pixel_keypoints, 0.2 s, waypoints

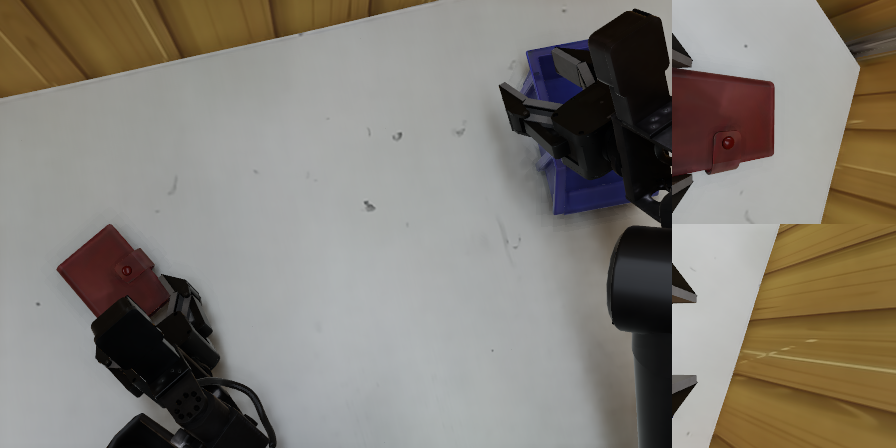R 189 -136 791, -43 -52 74, 83 -55 10, 54. L -216 93 913, -51 -44 73, 74 -66 12, 78. Camera 954, 0 -19 -98

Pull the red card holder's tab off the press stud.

R774394508665341511709292508 L357728498353591498289662500
